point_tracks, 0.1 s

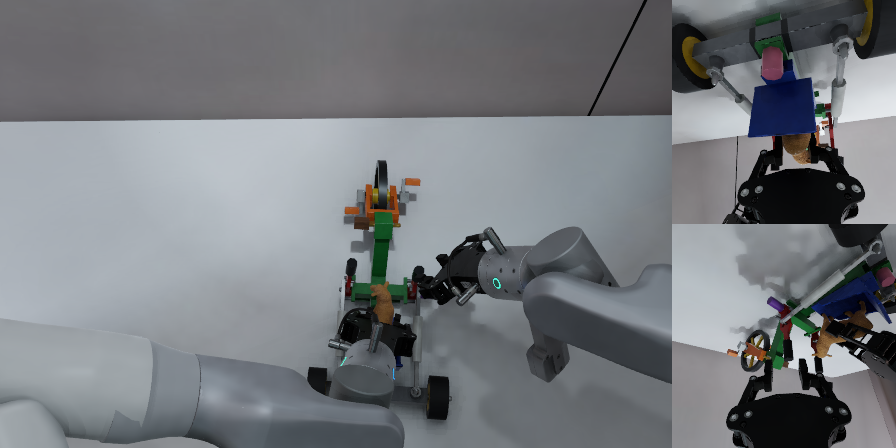R 125 59 969, -38 4 92, -72 62 -32, 31. L 58 123 993, 15 -22 96, -97 -24 10, 28. Camera 1052, 0 -44 -90
0: (492.2, 273.3, 0.858)
1: (451.0, 258.6, 0.977)
2: (423.3, 284.9, 0.961)
10: (371.5, 357.6, 0.878)
11: (363.4, 316.5, 0.996)
12: (400.3, 326.0, 0.991)

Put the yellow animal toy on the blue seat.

0: (492.2, 273.3, 0.858)
1: (451.3, 258.2, 0.977)
2: (423.0, 285.1, 0.960)
10: (371.3, 359.4, 0.882)
11: (374.0, 321.5, 0.999)
12: (389.2, 325.5, 0.997)
